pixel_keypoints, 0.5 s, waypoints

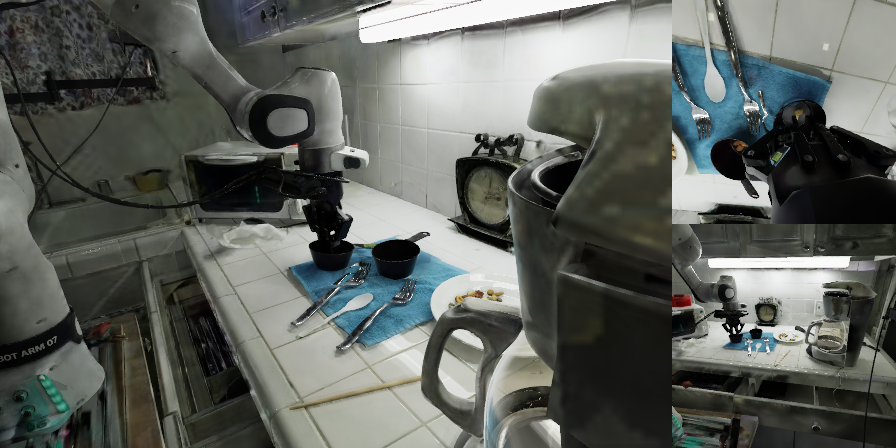R -14 52 802, 7 93 36, -64 -24 73, 21. Camera 374, -7 -93 -36

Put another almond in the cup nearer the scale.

R494427458509520455490510468
